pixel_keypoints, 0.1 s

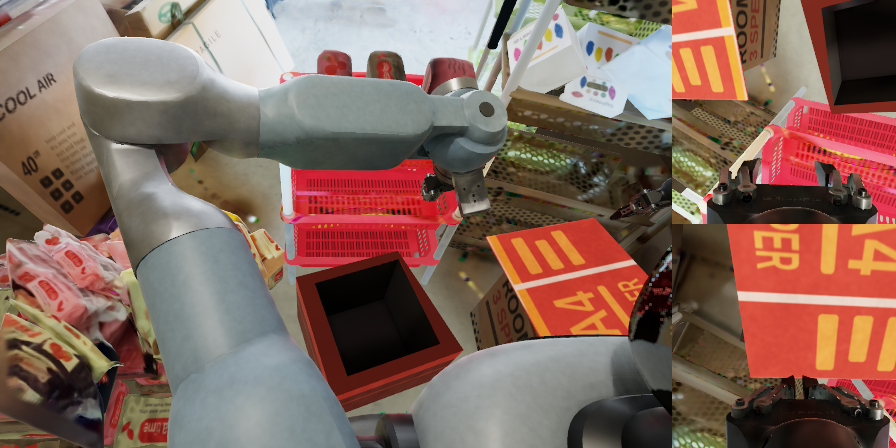R 605 -16 867, -24 36 90, -94 15 -31, 10. L 218 -54 768, 21 20 96, -96 21 17, 60. Camera 1227, 6 -58 -81

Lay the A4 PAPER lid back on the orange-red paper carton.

R839463509787498505780500509 L626458514606490509641477510
